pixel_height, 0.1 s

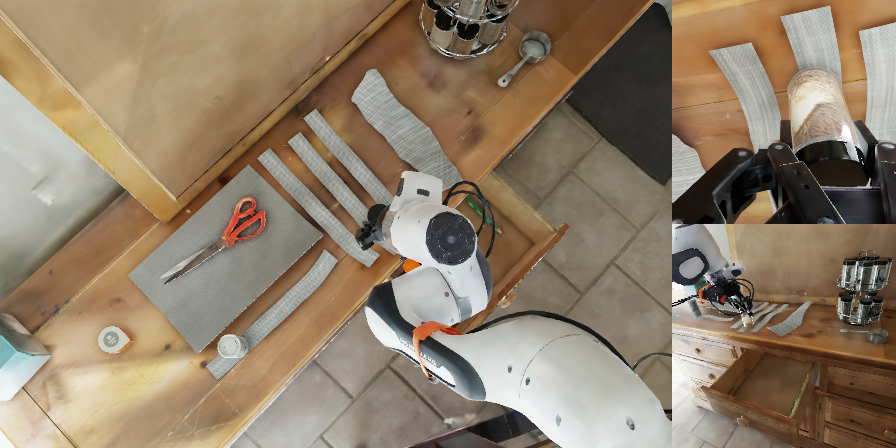R 81 1099 278, -21 93 31, -83 0 -56, 44. Camera 1160, 0 97 24, 100 0 0

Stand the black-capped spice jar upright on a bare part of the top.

R378219062500500500460
